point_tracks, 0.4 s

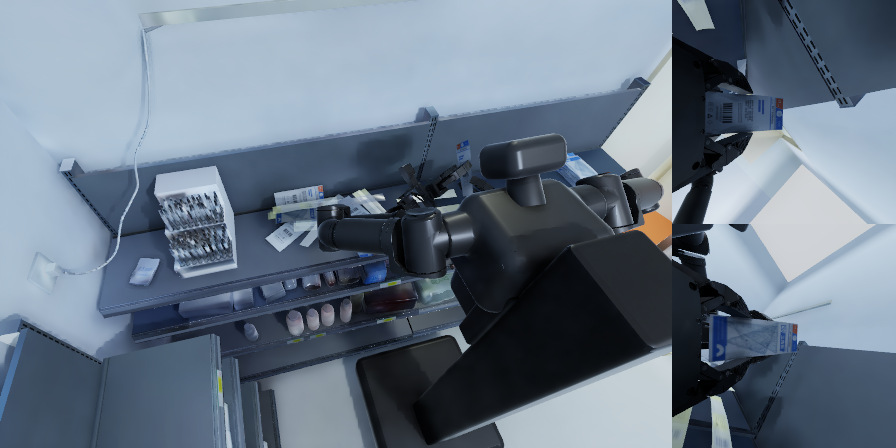R 453 -153 1194, -82 -56 -12, -14 0 99, 75. L 445 -204 1193, 79 -60 16, 19 -1 -98, 75. Camera 1027, 0 -60 -80
0: (491.7, 200.0, 1.208)
1: (472.8, 178.6, 1.147)
2: (458.7, 182.0, 1.241)
10: (437.9, 185.4, 1.174)
11: (471.1, 162.9, 1.146)
12: (456.1, 167.8, 1.239)

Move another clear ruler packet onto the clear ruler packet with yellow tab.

0: (491.9, 199.7, 1.208)
1: (472.0, 178.6, 1.152)
2: (459.8, 181.5, 1.234)
10: (437.2, 184.9, 1.171)
11: (472.9, 161.5, 1.130)
12: (453.4, 167.9, 1.251)
